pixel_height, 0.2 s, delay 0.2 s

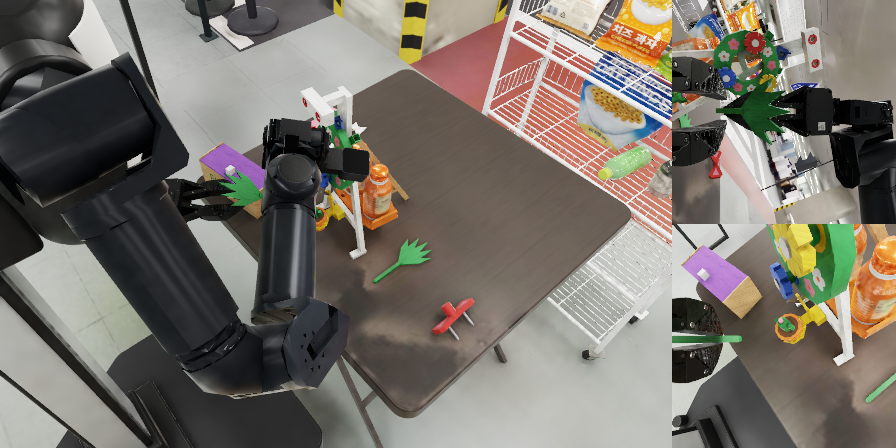R -102 772 676, -16 93 32, -3 32 -95, 7. L -190 768 679, 98 -16 -9, -4 32 -95, 27. Camera 820, 0 78 63, 100 0 0

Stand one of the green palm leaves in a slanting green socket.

R286201049500500500493 L255199058499499500498
